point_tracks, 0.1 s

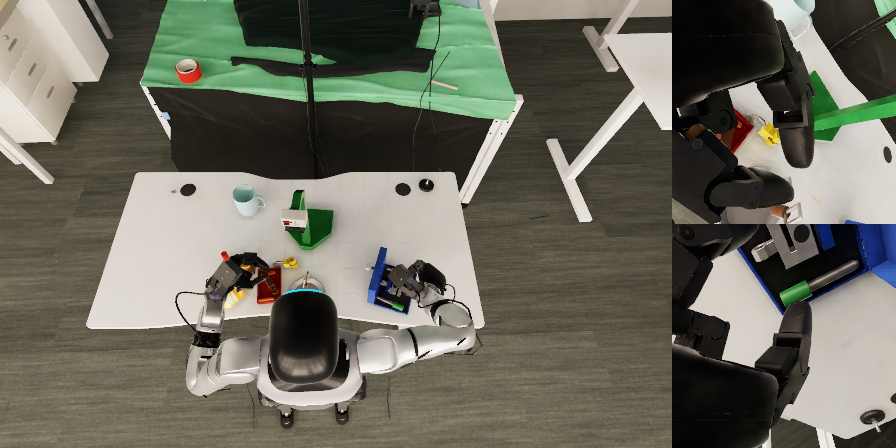R 215 174 1154, -43 34 84, 29 -83 48, 55, tips 0 49 133, -2 115 128, -44 44 62. L -189 131 1033, 90 18 39, 5 86 -51, 13, tips 18 -72 127, 17 -87 130, -33 -36 59. Camera 1157, 0 -50 -86
0: (433.2, 272.4, 1.053)
1: (405.0, 292.9, 1.135)
2: (410.0, 270.6, 1.172)
3: (0.000, 0.049, 0.133)
4: (-0.002, 0.115, 0.128)
5: (-0.044, 0.044, 0.062)
10: (220.3, 266.8, 0.986)
11: (265.5, 278.4, 1.025)
12: (266.0, 267.1, 1.041)
13: (0.018, -0.072, 0.127)
14: (0.017, -0.087, 0.130)
15: (-0.033, -0.036, 0.059)

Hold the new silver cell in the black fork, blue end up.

0: (436.5, 274.4, 1.056)
1: (407.5, 295.6, 1.136)
2: (413.0, 271.4, 1.176)
4: (-0.002, 0.114, 0.128)
10: (220.4, 266.8, 0.987)
11: (265.5, 279.5, 1.023)
12: (266.2, 266.1, 1.043)
